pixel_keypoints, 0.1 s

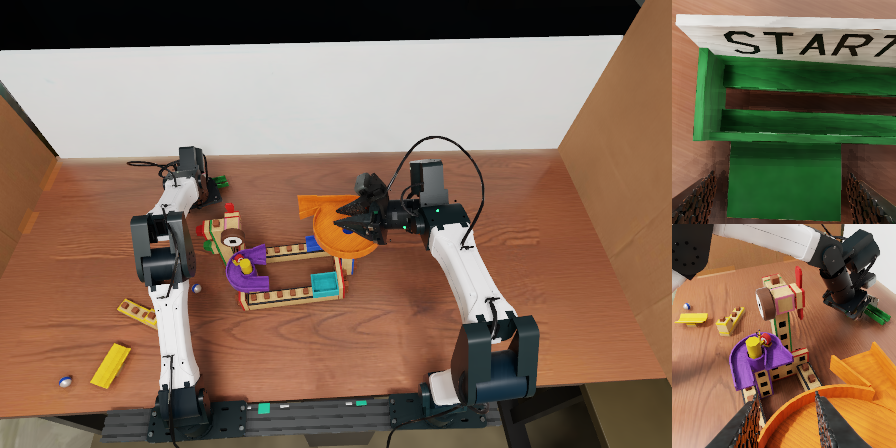R 14 -14 811, -94 2 33, 17 -81 55, 29. L -395 -69 1187, -22 10 97, 91 -35 24, 66. Camera 964, 0 -56 -83

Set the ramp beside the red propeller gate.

R567487500505507498509473502 L361452503381453504349469502
